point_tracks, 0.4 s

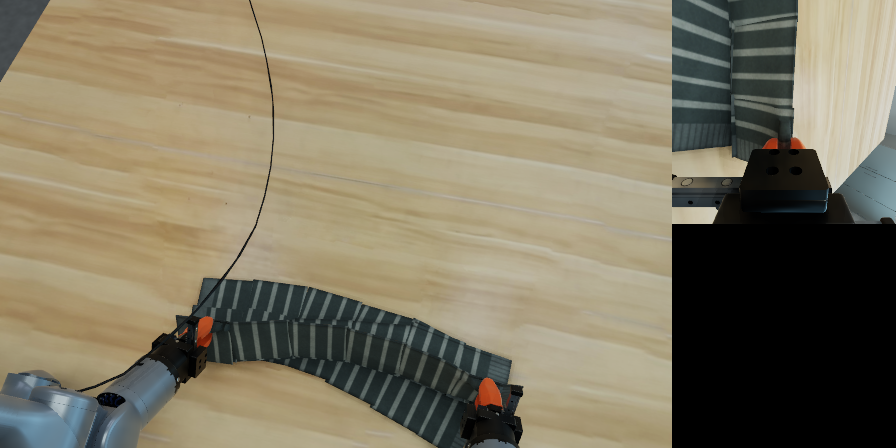R 208 230 793, 18 -35 92, 18 -91 -38, 12. L -192 155 853, 30 -33 90, 15 -91 -38, 13. Camera 918, 0 -39 -92
0: (493.3, 452.2, 0.682)
1: (483.4, 399.3, 0.799)
2: (489.8, 380.8, 0.787)
10: (160.9, 373.2, 0.745)
11: (207.8, 318.6, 0.847)
12: (206.3, 337.2, 0.859)

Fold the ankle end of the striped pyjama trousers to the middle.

0: (488.4, 459.8, 0.695)
1: (480.2, 402.5, 0.809)
2: (484.0, 391.2, 0.801)
10: (160.7, 379.0, 0.751)
11: (207.4, 327.3, 0.854)
12: (206.5, 338.7, 0.862)
